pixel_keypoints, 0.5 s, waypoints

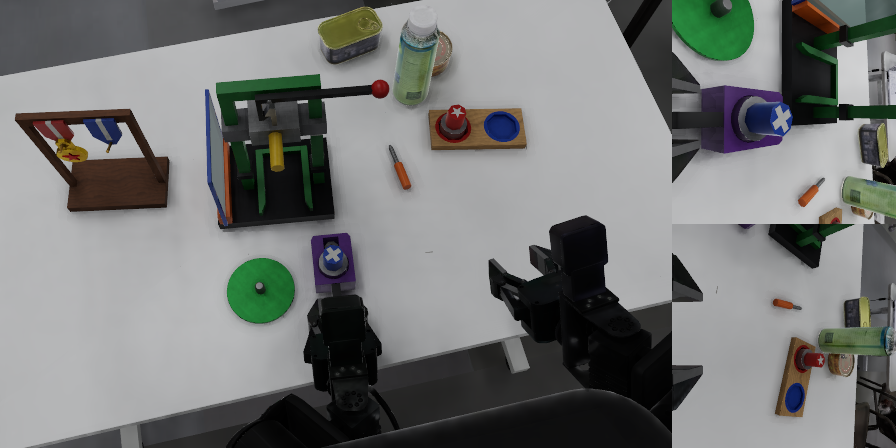R 227 51 830, -25 -41 88, 94 -30 13, 49. L 1 117 899, -9 -52 85, 99 -10 4, 36. Camera 900, 0 -39 -92

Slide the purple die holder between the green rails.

R732635500652574500705546501 L510721499509626498494629500
